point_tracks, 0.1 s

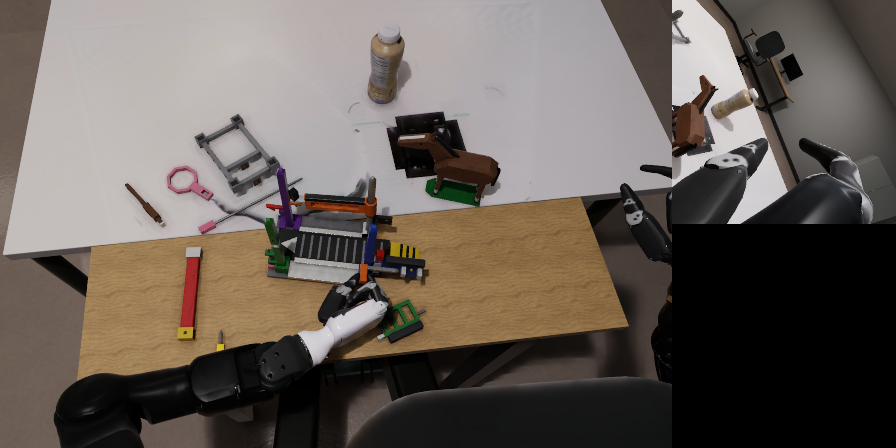R 379 -58 648, -59 -71 37, 35 -65 -67, 25, tips -1 92 171, -1 139 178, -14 100 120, -32 100 120, -50 102 118. L 45 86 843, 10 -74 66, 99 12 -1, 10, tips -1 105 161, -4 136 172, 7 102 116, 26 106 115, 44 111 111. Camera 872, 0 -45 -90
0: (717.4, 247.1, 0.603)
1: (621.8, 190.5, 0.663)
2: (648.4, 165.2, 0.633)
3: (-0.001, 0.092, 0.171)
4: (-0.001, 0.139, 0.178)
5: (-0.014, 0.100, 0.120)
6: (-0.032, 0.100, 0.120)
7: (-0.050, 0.102, 0.118)
10: (358.0, 341.3, 0.763)
11: (372.2, 277.2, 0.842)
12: (354.1, 274.9, 0.843)
13: (-0.001, 0.105, 0.161)
14: (-0.004, 0.136, 0.172)
15: (0.007, 0.102, 0.116)
16: (0.026, 0.106, 0.115)
17: (0.044, 0.111, 0.111)

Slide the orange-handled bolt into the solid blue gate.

0: (717.4, 247.1, 0.603)
1: (620.4, 191.8, 0.665)
2: (650.0, 163.7, 0.631)
3: (-0.001, 0.093, 0.171)
4: (-0.001, 0.138, 0.178)
6: (-0.032, 0.100, 0.119)
10: (357.8, 341.2, 0.764)
11: (368.9, 277.1, 0.844)
12: (356.8, 275.6, 0.844)
